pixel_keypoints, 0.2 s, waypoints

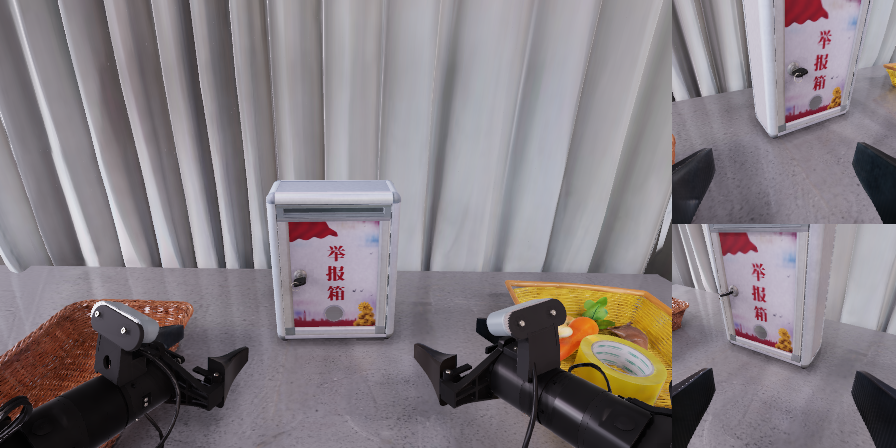R 149 146 464, -48 -16 86, 88 -16 45, 101. L -164 154 469, 43 -15 89, 90 16 -41, 101. Camera 461, 0 -92 -38

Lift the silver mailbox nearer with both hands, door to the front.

R692693548570643525636601529 L303696538425643513357604521
